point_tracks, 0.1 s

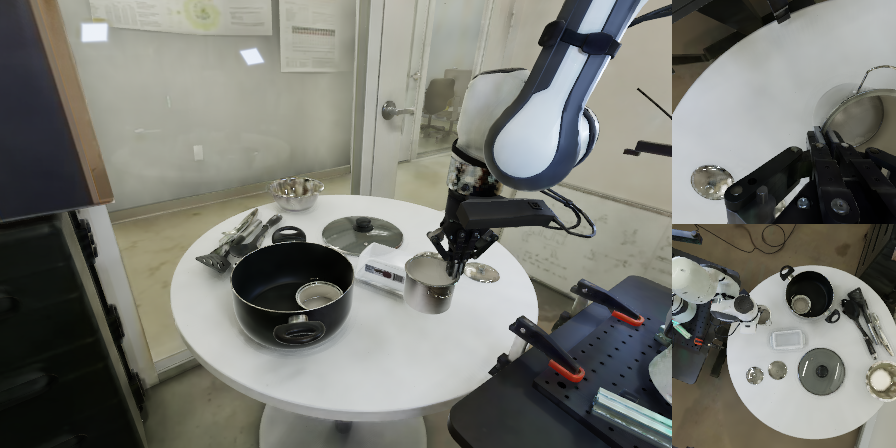R 219 89 641, -4 89 45, -99 2 -13, 4. Camera 502, 3 -89 -45
0: (467.6, 213.3, 0.587)
1: (460.2, 271.5, 0.643)
2: (447.8, 272.0, 0.640)

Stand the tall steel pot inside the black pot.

0: (454.4, 191.8, 0.569)
1: (447.8, 253.9, 0.624)
2: (437.2, 254.3, 0.621)
